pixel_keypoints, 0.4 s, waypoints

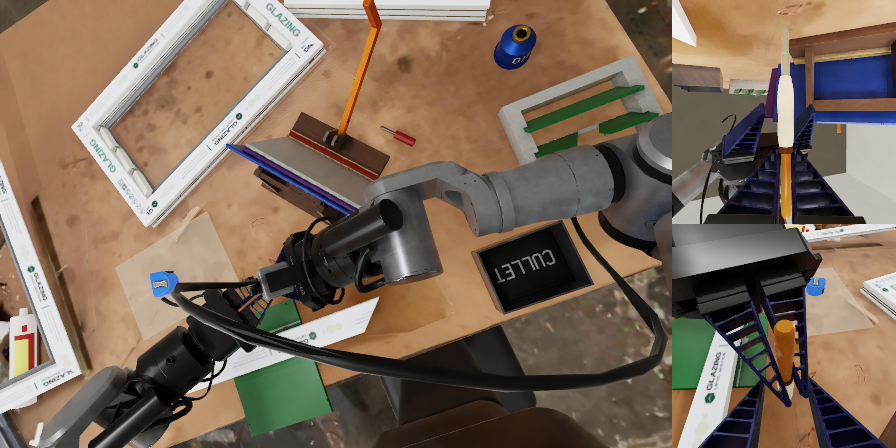R -99 101 592, -66 37 65, -36 -92 15, 42. L -99 92 559, 74 -60 31, -67 -71 21, 11. Camera 692, -22 -8 -97

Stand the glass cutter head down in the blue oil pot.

R486556500447593509442577498 L381657499437575497445589501
